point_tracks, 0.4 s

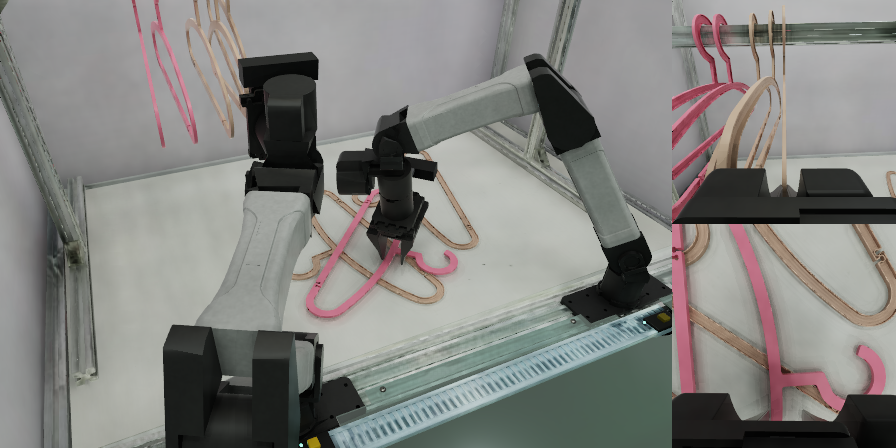R 105 61 963, 15 61 78, 91 22 -35, 36. L -110 -146 766, -35 -60 72, 94 -19 30, 3. Camera 629, 0 -82 -58
0: (387.8, 216.4, 0.869)
1: (378.4, 253.0, 0.972)
2: (406.8, 260.3, 0.953)
10: (284.0, 167.7, 0.679)
11: (269.0, 124.7, 0.769)
12: (253.9, 126.8, 0.762)

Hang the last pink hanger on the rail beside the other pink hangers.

0: (384.7, 219.9, 0.882)
1: (374.2, 255.0, 0.986)
2: (402.5, 263.1, 0.966)
10: (289.1, 147.4, 0.631)
11: (272.6, 116.7, 0.731)
12: (258.7, 118.6, 0.725)
